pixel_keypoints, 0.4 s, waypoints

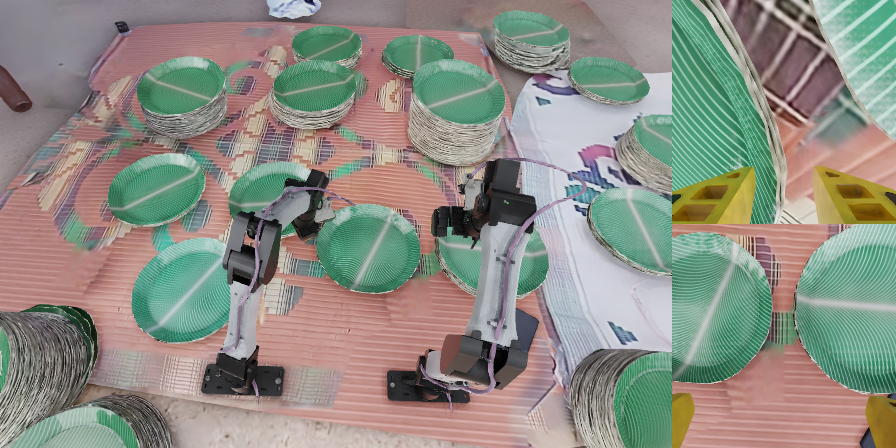R 286 9 824, 0 13 99, 100 6 -1, 94. L -106 17 1123, -15 37 92, 49 83 -25, 31. Camera 982, 0 -57 -82

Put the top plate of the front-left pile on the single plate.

R645495500 L469485500470519500461496501
